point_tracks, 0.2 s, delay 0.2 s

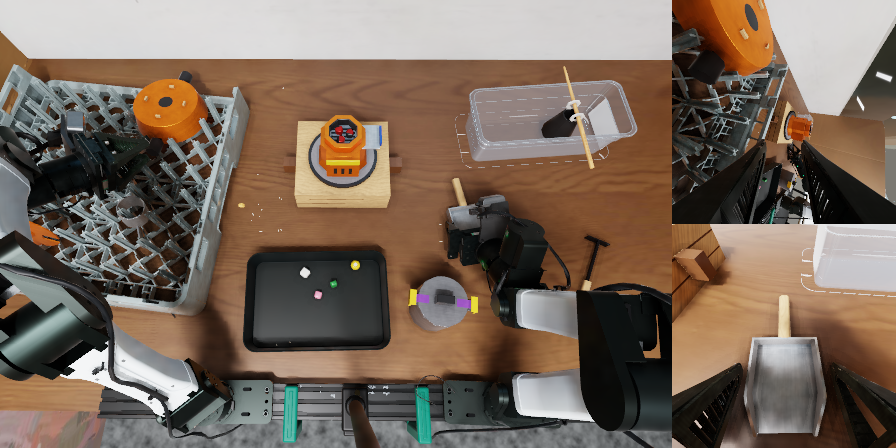R 275 0 816, -13 -53 84, 99 -16 5, 89. L -332 -124 680, 68 -43 59, 37 -50 -78, 34. Camera 789, 0 -33 -94
0: (497.6, 259.1, 0.716)
1: (444.3, 228.2, 0.814)
2: (495.9, 219.5, 0.819)
10: (65.2, 176.8, 0.609)
11: (141.2, 141.1, 0.658)
12: (141.7, 161.6, 0.701)

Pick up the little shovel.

0: (496.9, 260.2, 0.717)
1: (443.6, 229.8, 0.816)
2: (495.3, 221.2, 0.821)
10: (92.8, 181.7, 0.608)
11: (174.7, 160.9, 0.659)
12: (166.8, 170.3, 0.702)
